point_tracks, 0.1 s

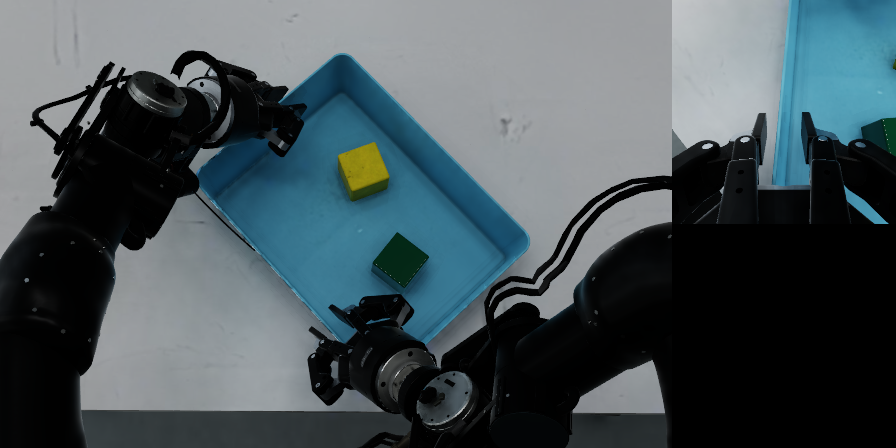R -7 113 975, -45 -21 87, 68 -71 19, 30. L -58 -144 1042, 48 -19 86, -68 -70 23, 30. Camera 1056, 0 -25 -97
0: (383.2, 362.6, 0.871)
1: (314.0, 342.0, 0.970)
2: (344.7, 309.1, 0.980)
10: (228.6, 110.3, 0.939)
11: (273.6, 89.0, 1.048)
12: (301.4, 117.0, 1.037)

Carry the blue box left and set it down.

0: (383.3, 362.7, 0.872)
1: (323.4, 332.2, 0.974)
2: (335.6, 319.1, 0.978)
10: (228.5, 110.4, 0.939)
11: (281.7, 97.4, 1.045)
12: (292.8, 108.6, 1.040)
